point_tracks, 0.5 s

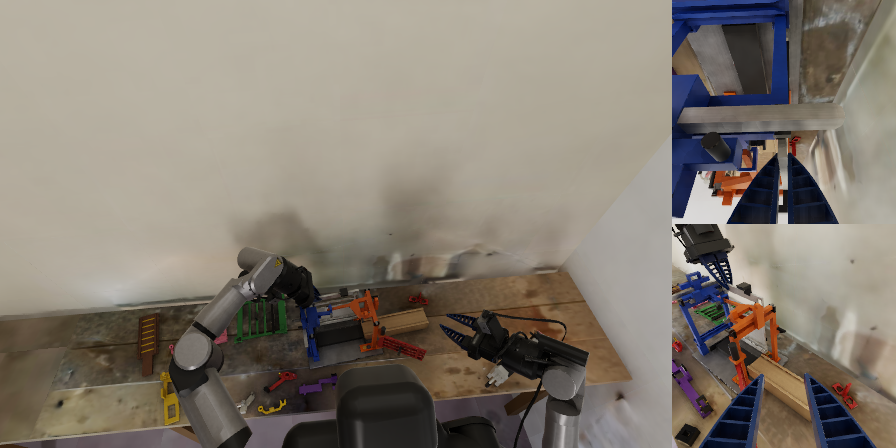R 314 277 977, -72 -24 65, 64 -60 48, 34. L -53 232 1107, 51 47 72, -19 -75 63, 6. Camera 1203, -3 -65 -76
0: (490.9, 342.6, 0.898)
1: (443.0, 330.0, 0.963)
2: (452.4, 315.8, 0.990)
10: (296.8, 283.7, 1.021)
11: (318.6, 293.3, 1.115)
12: (319.9, 300.5, 1.098)

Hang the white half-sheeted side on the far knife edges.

0: (490.8, 342.7, 0.898)
1: (442.9, 330.1, 0.963)
2: (452.5, 315.7, 0.990)
10: (297.2, 285.4, 1.016)
11: (319.1, 295.9, 1.108)
12: (320.2, 301.4, 1.096)
